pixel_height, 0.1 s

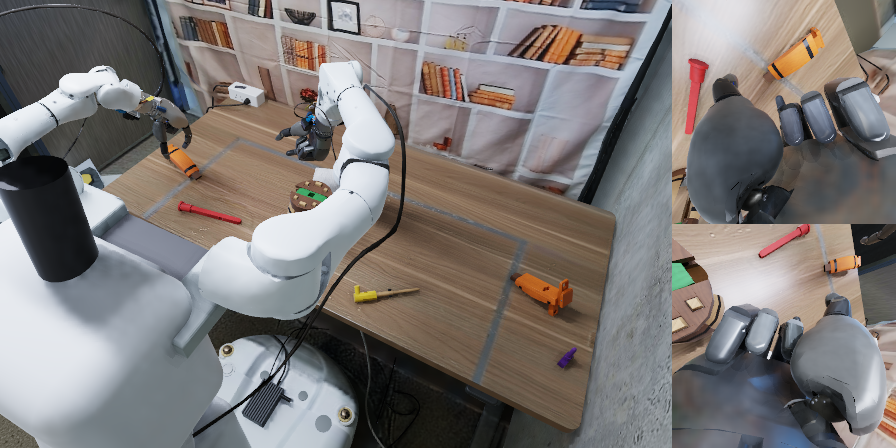R -143 753 996, -91 41 1, -41 -91 -9, 48, tips -66 -135 233, -63 -195 232, -28 -136 138, -7 -141 132, 7 -152 120. L -487 808 1055, -34 94 -2, 39 16 91, 63, tips -74 130 222, -74 207 222, -32 148 126, -15 158 120, 5 162 111. Camera 965, 0 73 68, 100 0 0

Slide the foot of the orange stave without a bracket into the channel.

R284147212500500500502t500500500 L171148148507507505503t500501500i500499500m500500500l500500500
